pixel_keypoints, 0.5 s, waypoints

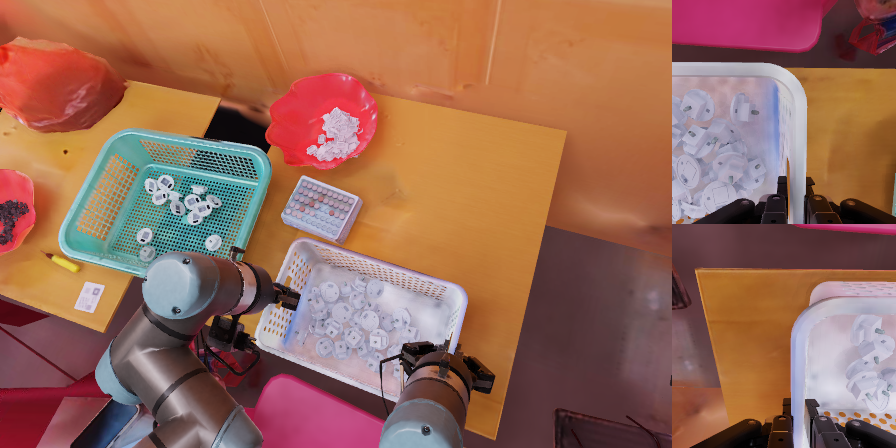R 178 196 734, 33 -6 94, -92 -26 30, 13. L -98 117 824, 26 16 95, -92 -27 30, 13. Camera 865, -18 -38 -91

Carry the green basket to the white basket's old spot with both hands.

R605732505638702496590677512 L415598504426590511465611495
